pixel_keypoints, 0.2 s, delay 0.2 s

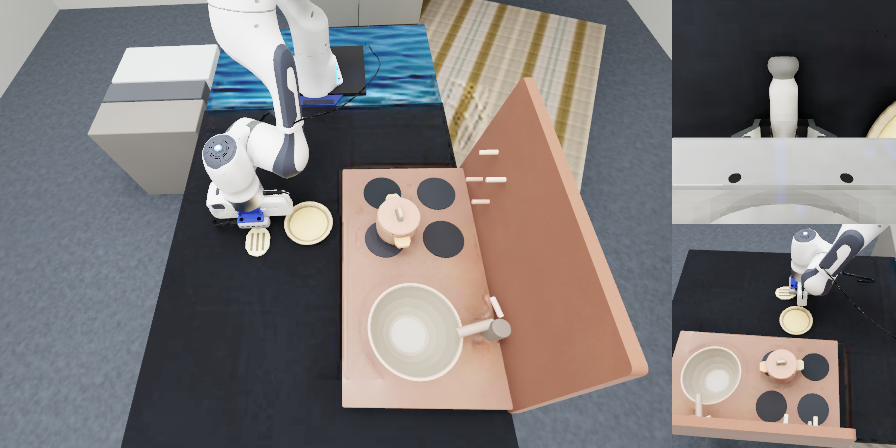R -209 -17 869, 5 44 90, 100 -5 -4, 21. Camera 770, -4 -46 -89

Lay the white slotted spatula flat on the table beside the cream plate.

R410456500413491500435490499
